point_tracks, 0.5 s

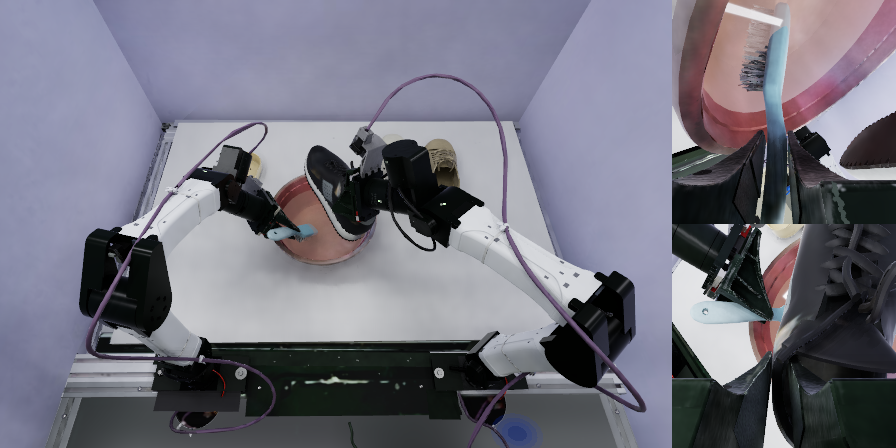R 6 -40 733, -75 -18 64, 66 -35 67, 11. L -104 15 833, 61 29 74, 63 -74 -23, 17. Camera 849, 0 -50 -86
0: (387.7, 213.6, 0.656)
1: (333.9, 206.9, 0.723)
2: (343.7, 202.2, 0.744)
10: (251.3, 215.0, 0.744)
11: (296.3, 224.8, 0.828)
12: (287.0, 236.3, 0.837)

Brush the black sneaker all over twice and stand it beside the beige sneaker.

0: (388.4, 211.5, 0.674)
1: (334.5, 205.8, 0.736)
2: (339.9, 202.1, 0.750)
10: (216.3, 209.9, 0.591)
11: (278.5, 207.8, 0.670)
12: (274.4, 215.7, 0.680)
